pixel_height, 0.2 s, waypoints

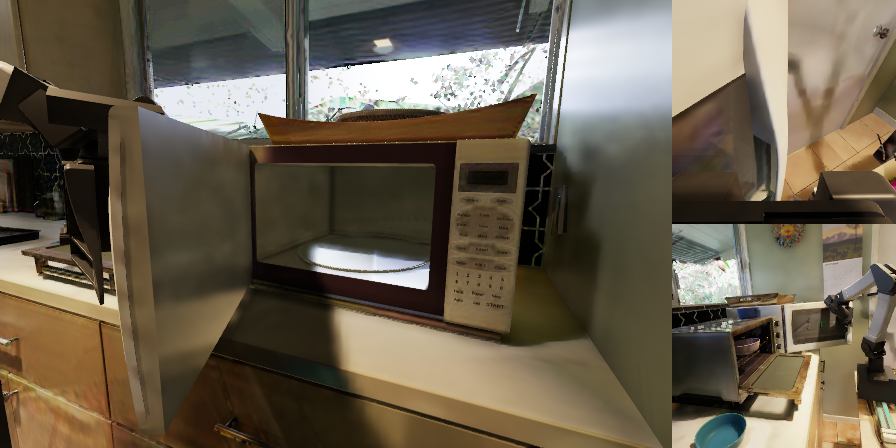R -202 112 287, 51 42 -75, -81 -6 -59, 18. Camera 260, 0 17 99, 100 -1 0

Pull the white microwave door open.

R083275163496507491499
